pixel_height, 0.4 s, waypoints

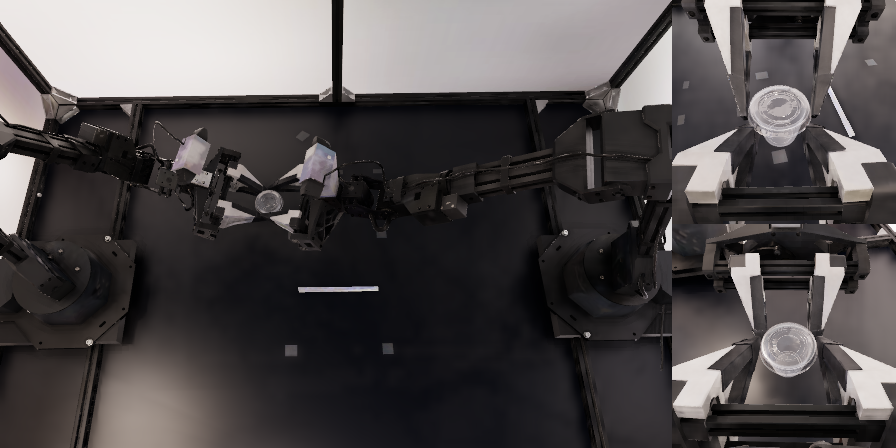R -107 744 363, -90 39 17, 18 1 98, 46. L -119 767 365, 92 35 -17, -18 -1 -98, 32. Camera 881, 0 92 40, 100 0 0

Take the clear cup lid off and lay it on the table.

R270196159500500501497 L266206114500501500490
